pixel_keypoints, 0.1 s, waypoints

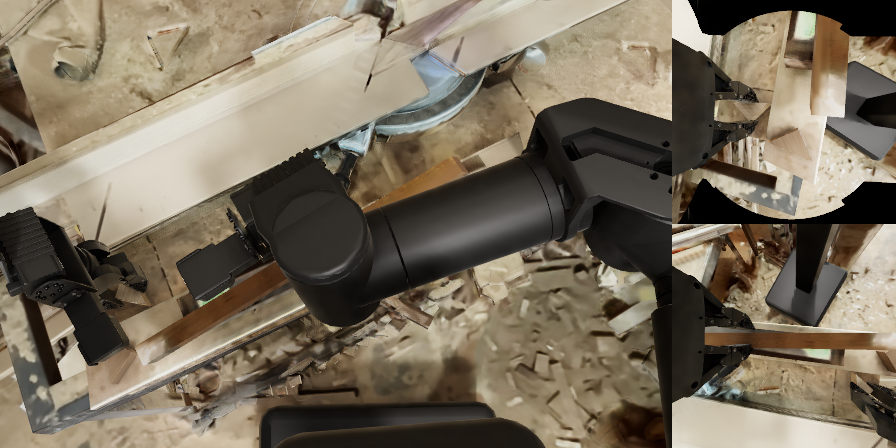R -38 42 757, 7 29 95, -52 -81 28, 28. L -313 102 844, 7 28 96, -83 55 -10, 35. Camera 846, -6 -28 -96

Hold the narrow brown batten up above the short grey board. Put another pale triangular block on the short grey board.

R456497448473550460463523452 L233565433265602444286582442
